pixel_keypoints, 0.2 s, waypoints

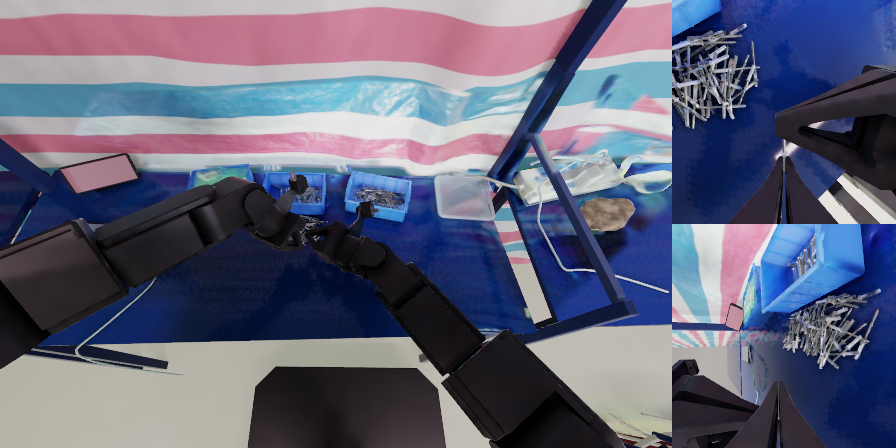R -52 22 616, -75 -28 60, 42 50 76, 1. L -79 43 601, 41 50 76, 76 27 -59, 2. Base. Camera 623, -1 -50 -87

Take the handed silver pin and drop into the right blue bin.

R521545499473513503476518495 L426485500467536494456528506 B500500500
